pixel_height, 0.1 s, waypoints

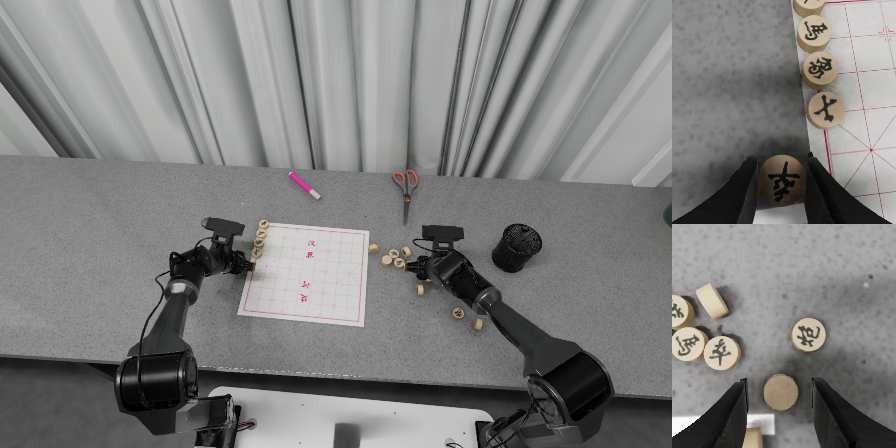R 235 842 448, 2 88 47, 100 1 -6, 36. L -246 858 481, 12 85 51, 97 0 -24, 25. Camera 905, 0 82 57, 100 0 0

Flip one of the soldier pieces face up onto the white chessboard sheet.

R430271048500501499499 L236259048500500500493
